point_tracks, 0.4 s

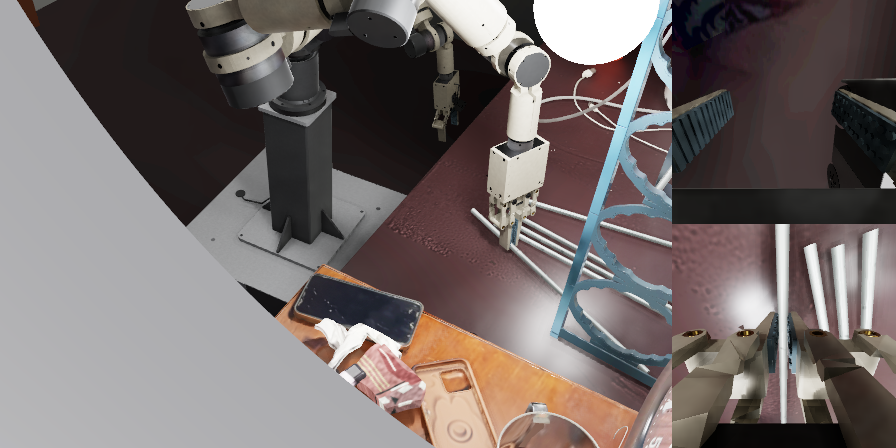R 285 23 1254, 5 77 63, 85 -36 37, 7. L 320 -260 2160, 14 75 65, -50 62 -61, 76. Base. Camera 916, 0 -72 -70
0: (516.1, 178.6, 1.179)
1: (502.8, 240.8, 1.249)
2: (515.5, 234.7, 1.259)
10: (447.0, 96.4, 2.082)
11: (441.7, 141.9, 2.131)
12: (455.5, 123.4, 2.189)
base: (0.000, 0.000, 0.000)

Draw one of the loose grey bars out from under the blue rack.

0: (513.8, 166.7, 1.172)
1: (502.2, 229.0, 1.244)
2: (511.6, 224.5, 1.252)
